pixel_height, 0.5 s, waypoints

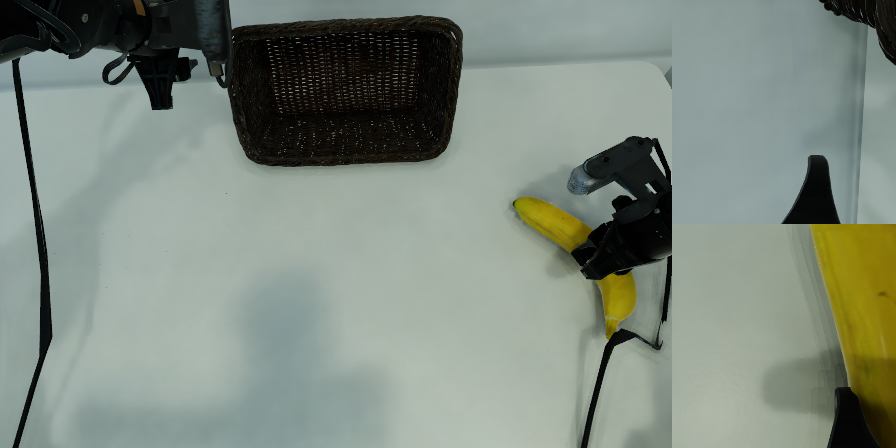R 299 485 242, -17 96 23, 83 1 56, 35. L -190 319 446, 9 67 74, 1 74 -67, 56. Camera 512, -3 86 50, 100 4 0

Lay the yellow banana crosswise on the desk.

R530215063500457500490 L184034193500500500501
